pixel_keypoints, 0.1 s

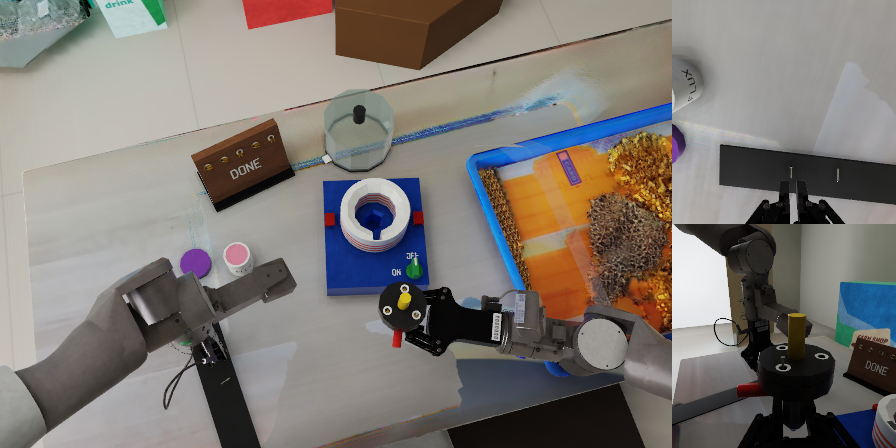R 83 122 835, -99 -15 5, 16 -92 36, 20. L -184 178 936, 2 34 94, 49 81 -31, 7. Camera 985, 0 -36 -93

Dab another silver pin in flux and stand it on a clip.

R650654501560646504562624496 L361655507383691505374664507
